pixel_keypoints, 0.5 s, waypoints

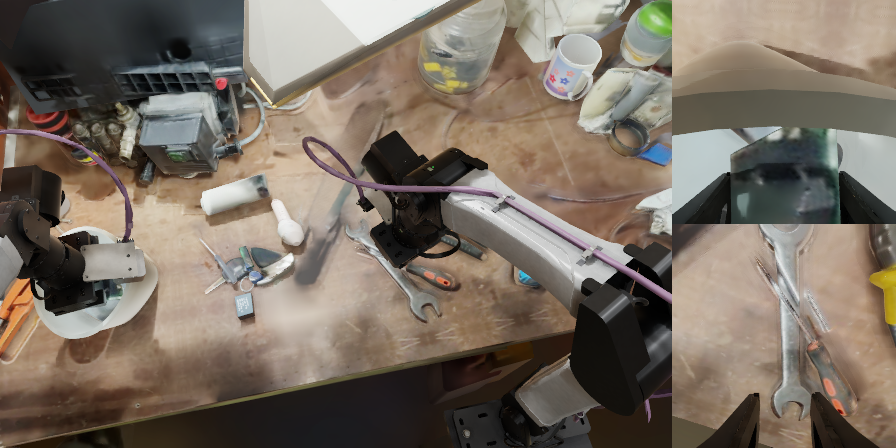R 101 39 805, -7 35 93, 82 -51 26, 26. L -365 93 776, 3 36 93, 26 90 -35, 51. Camera 857, 0 -45 -90

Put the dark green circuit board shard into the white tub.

R519504494493547497519522499 L218558492267633489261554497
